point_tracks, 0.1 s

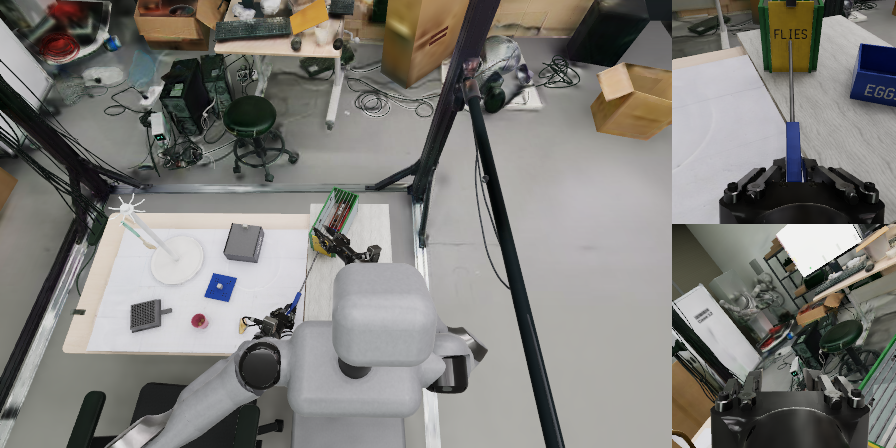R -56 11 1206, -63 -59 51, 69 -12 72, 45. L -155 299 1328, 31 -32 90, 92 34 -19, 16. Camera 1365, -1 -47 -88
0: (342.3, 249.8, 1.145)
1: (312.3, 228.7, 1.182)
2: (326.3, 226.2, 1.229)
10: (279.4, 323.5, 1.220)
11: (298.4, 306.9, 1.324)
12: (289.7, 303.1, 1.331)

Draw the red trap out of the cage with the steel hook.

0: (342.3, 249.8, 1.145)
1: (312.2, 228.7, 1.182)
2: (326.3, 226.2, 1.229)
10: (279.9, 322.8, 1.225)
11: (296.8, 306.3, 1.331)
12: (292.0, 304.1, 1.335)
